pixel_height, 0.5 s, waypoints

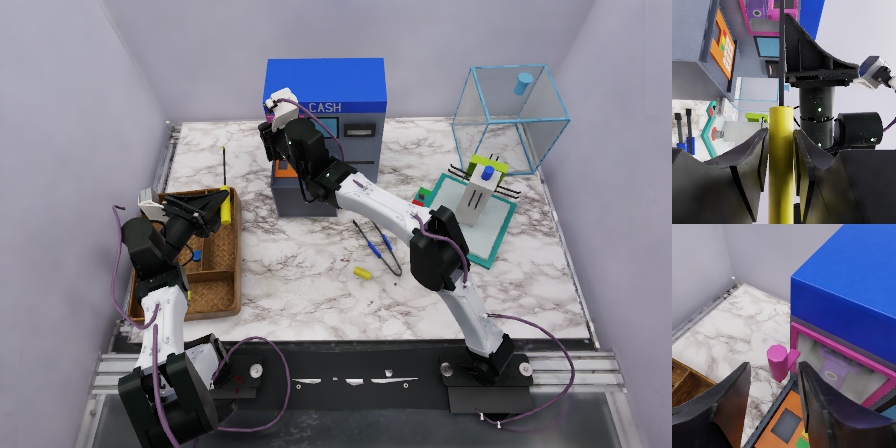R -162 703 646, -56 8 83, 83 0 56, 37. L -254 710 467, 41 3 91, -1 -100 4, 18. Camera 979, -1 87 49, 100 1 0

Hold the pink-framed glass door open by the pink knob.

R268130268499499499501 L221198269500500500482
